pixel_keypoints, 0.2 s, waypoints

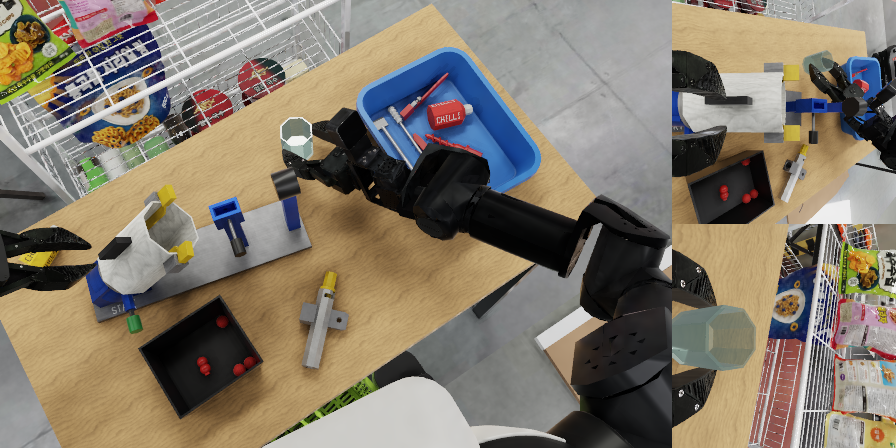R -70 -150 1162, -66 -37 65, 65 -71 25, 56. L -352 46 905, 67 -1 74, 36 88 -31, 26. Camera 1077, 0 -34 -94

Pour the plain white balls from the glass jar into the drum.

R505407500455386505467366496 L161556500255573499247525501
